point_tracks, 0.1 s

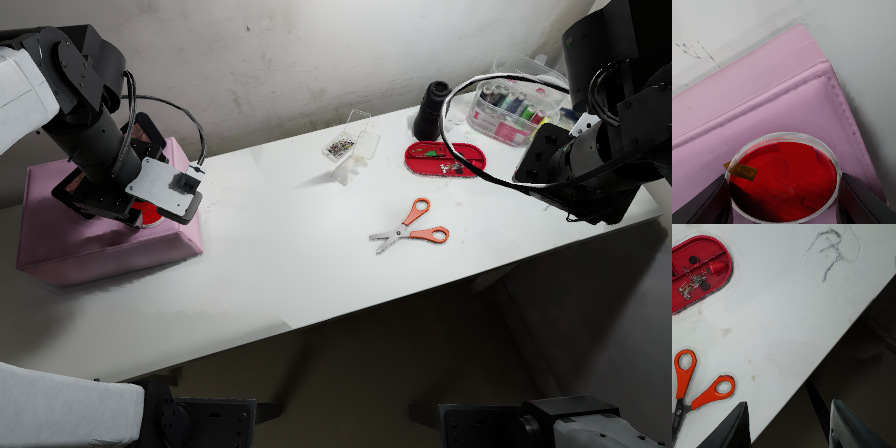R 255 -44 436, 23 7 97, 86 46 -24, 40. L -273 -26 519, -11 42 90, -23 87 -43, 53. Camera 569, -2 -42 -91
0: (595.5, 164.4, 0.320)
1: (524.7, 176.3, 0.443)
2: (574.8, 198.4, 0.429)
10: (105.0, 155.9, 0.410)
11: (131.4, 228.2, 0.503)
12: (155.2, 184.2, 0.534)

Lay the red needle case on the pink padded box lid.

0: (595.6, 164.3, 0.320)
1: (524.4, 175.9, 0.443)
2: (575.7, 198.5, 0.429)
10: (105.9, 156.9, 0.413)
11: (133.1, 226.4, 0.507)
12: (154.8, 185.3, 0.536)
